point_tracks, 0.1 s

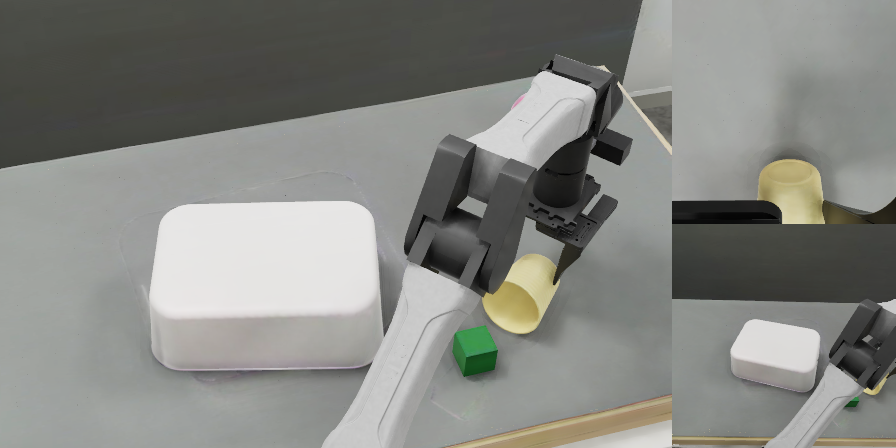R 237 47 1260, 2 67 74, 81 42 -41, 71. Camera 971, 0 -72 -70
0: (542.2, 194.7, 1.171)
1: (497.6, 246.6, 1.279)
2: (563.5, 279.1, 1.242)

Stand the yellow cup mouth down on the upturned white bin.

0: (542.8, 203.9, 1.186)
1: (497.9, 255.2, 1.293)
2: (563.7, 287.4, 1.256)
